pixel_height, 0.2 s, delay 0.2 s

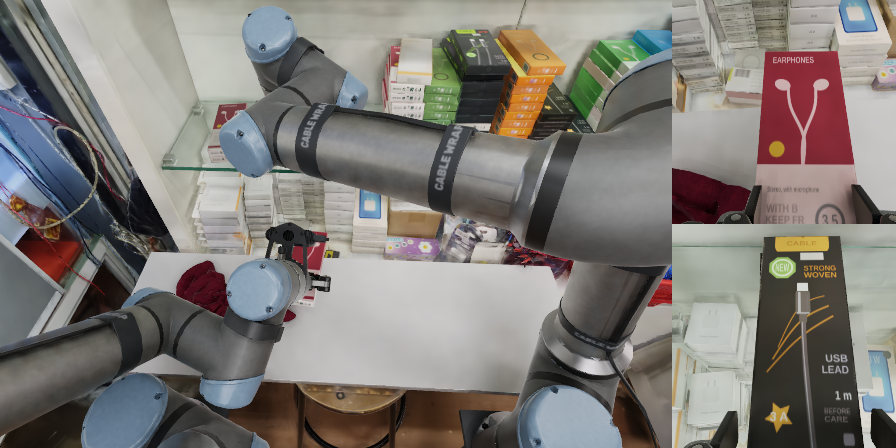R -92 462 685, 1 85 52, 100 0 -3, 88. L -82 645 413, 8 82 57, 99 0 -13, 62. Camera 773, -1 75 66, 100 2 0

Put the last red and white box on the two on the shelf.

R297129322500500500500 L290270154500497500461
